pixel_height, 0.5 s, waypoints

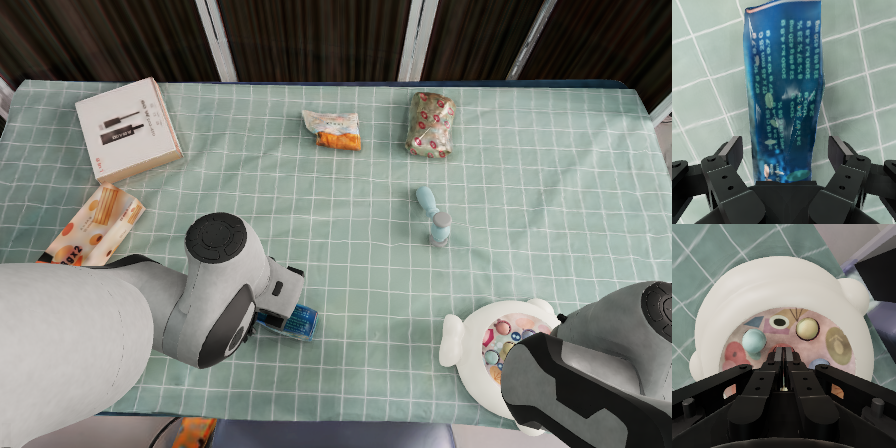R 335 790 110, 0 100 0, -63 0 -77, 1. L -134 832 205, 0 100 0, -34 0 -94, 75. Camera 865, 0 91 40, 100 0 0

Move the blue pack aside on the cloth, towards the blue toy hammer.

R543360074500500500499 L260307032500500500496
